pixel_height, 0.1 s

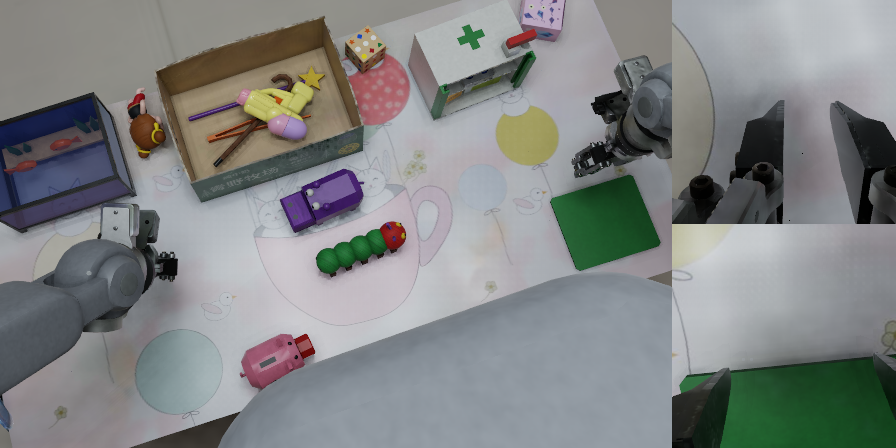R 427 1169 362, 0 100 0, 95 0 30, 67. L -269 1143 208, 2 96 27, 100 -1 -4, 22. Camera 1221, 0 97 22, 100 0 0

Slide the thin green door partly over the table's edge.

R597171049500500500501 L163259078500500500501
